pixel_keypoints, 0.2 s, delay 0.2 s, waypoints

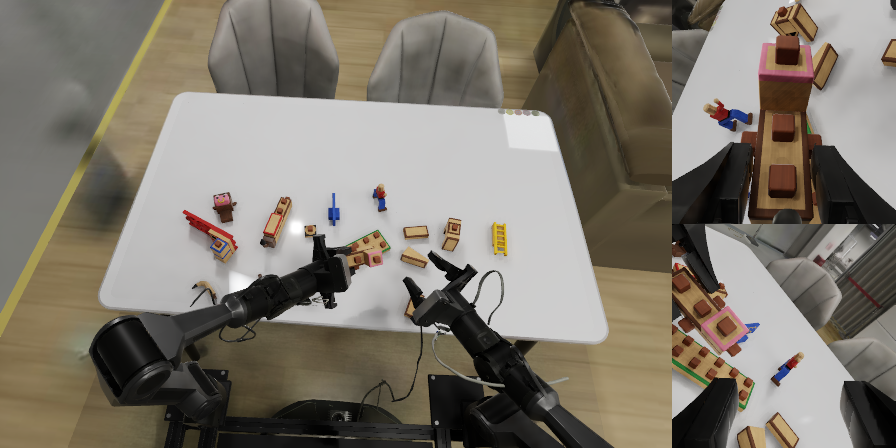R 173 94 811, -46 -64 62, 62 -73 -28, 56. L 24 82 888, 66 -24 71, 15 97 18, 31. Camera 960, 0 -51 -86

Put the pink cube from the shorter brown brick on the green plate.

R600616496549565487574526478 L464568469502543475501531478
